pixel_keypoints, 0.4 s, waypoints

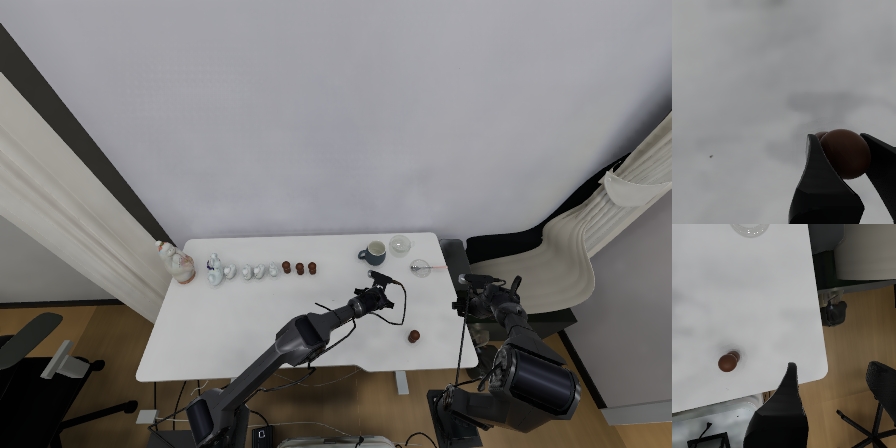R 422 270 846, 13 41 90, 99 4 -16, 61. L 141 282 1026, 9 28 96, 93 33 -18, 35. Camera 1057, 1 -63 -78

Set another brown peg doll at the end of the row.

R648620500619627501650630499 L503565570511582552508577551
